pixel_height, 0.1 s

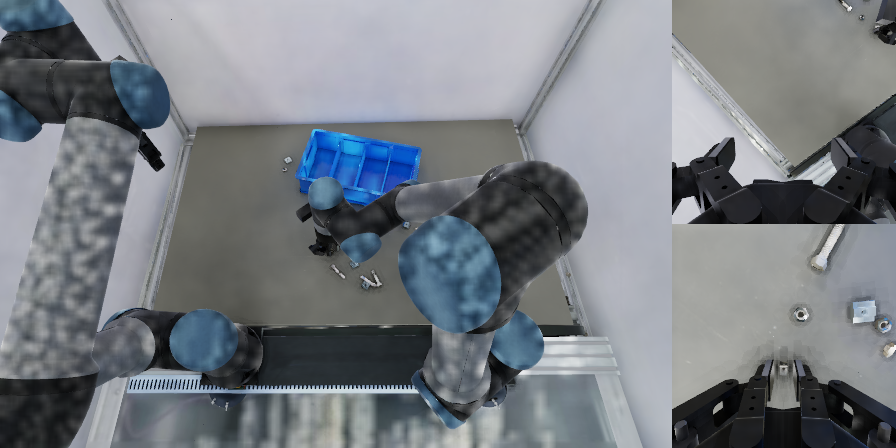R -46 943 438, 0 100 0, 78 0 63, 19. L -396 552 465, 2 100 1, 77 -1 -64, 85. Camera 967, -3 88 48, 100 4 0

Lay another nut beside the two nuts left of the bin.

R332249022500500500498 L145155415
